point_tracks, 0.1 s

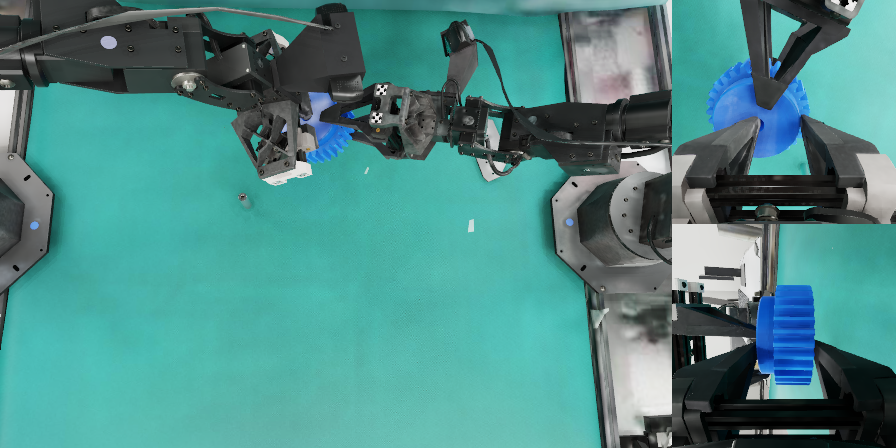R 4 -127 571, -93 -16 33, 32 10 94, 47. L -34 -114 548, 40 9 91, 18 97 -17, 35. Camera 691, 5 -18 -98
0: (436.4, 130.2, 0.531)
1: (330.7, 112.8, 0.539)
2: (347.5, 129.5, 0.602)
10: (249.7, 93.9, 0.439)
11: (311.2, 150.5, 0.544)
12: (303.6, 107.5, 0.553)

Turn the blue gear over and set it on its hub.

0: (436.3, 130.1, 0.531)
1: (336.9, 119.0, 0.561)
2: (342.0, 124.1, 0.580)
10: (249.7, 93.9, 0.439)
11: (308.8, 136.6, 0.547)
12: (306.0, 121.0, 0.550)
